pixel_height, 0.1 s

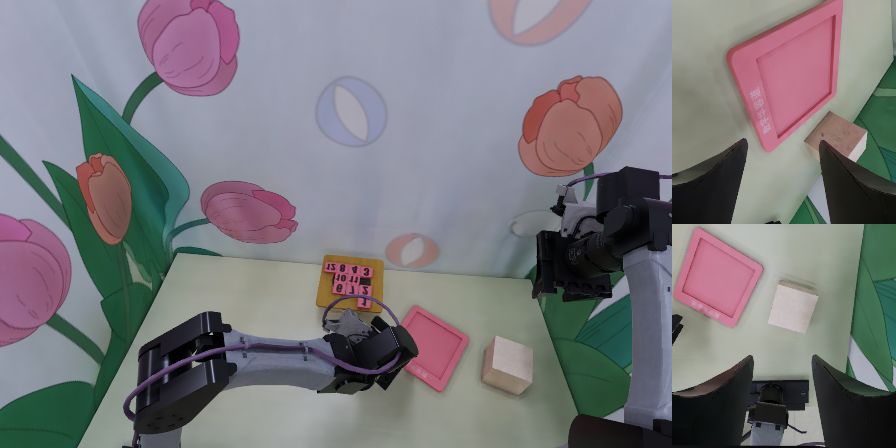R 383 511 345, 4 90 43, 99 1 -12, 49. L 151 734 329, 40 69 60, 53 -71 46, 59. Camera 815, 1 71 71, 100 -1 0

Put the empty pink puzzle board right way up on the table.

R551292304500500500501 L403357087501501499501
